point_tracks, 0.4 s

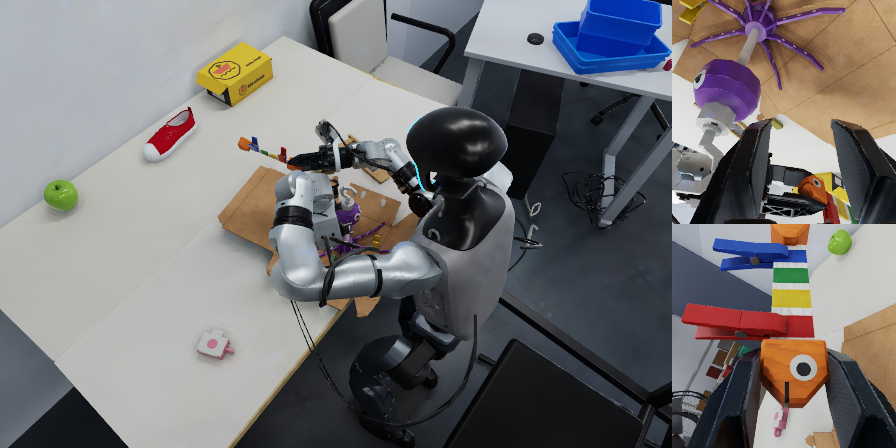R -97 -135 1046, -99 13 -9, -7 12 99, 34. L -35 -20 955, -1 22 98, -96 26 -7, 38. Camera 958, 0 -59 -81
0: (345.3, 157.7, 1.056)
1: (292.7, 161.2, 1.019)
2: (293.2, 167.1, 1.073)
10: (317.2, 198.4, 0.838)
11: (305.5, 217.9, 0.954)
12: (332.5, 210.6, 0.957)

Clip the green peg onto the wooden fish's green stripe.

0: (345.3, 157.7, 1.056)
1: (292.7, 161.9, 1.027)
2: (293.1, 166.3, 1.066)
10: (326.7, 214.4, 0.870)
11: (316.3, 234.3, 0.984)
12: (343.8, 234.8, 0.982)
